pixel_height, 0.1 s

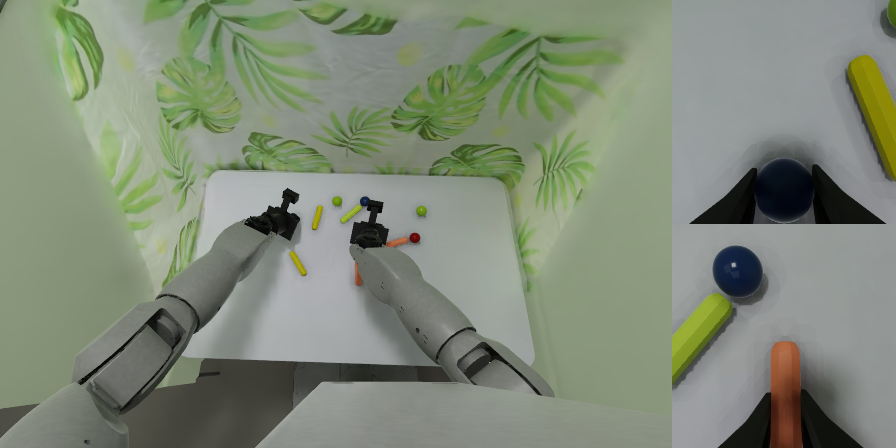R 96 963 390, 12 79 60, 98 1 -22, 18. L -149 965 427, 31 79 53, 86 0 -51, 34. Base. Head 0 66. Camera 984, -1 92 39, 100 1 0

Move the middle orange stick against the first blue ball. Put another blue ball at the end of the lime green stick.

R371228026498500498493 L293218019500500500492
